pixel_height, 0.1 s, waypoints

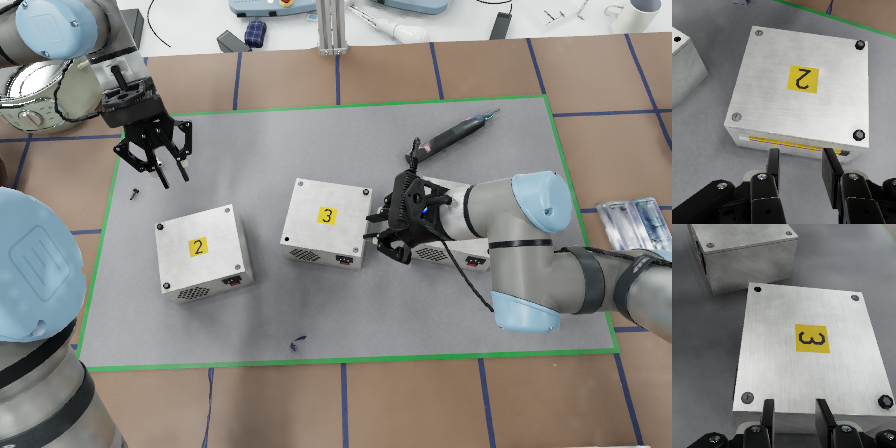R 34 700 303, -65 73 21, 18 -12 98, 32. L -320 666 393, 23 79 -57, -91 -3 -41, 32. Camera 815, -4 91 41, 100 4 0

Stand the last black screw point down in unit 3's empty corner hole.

R359216119494500501501 L137174107495554497499
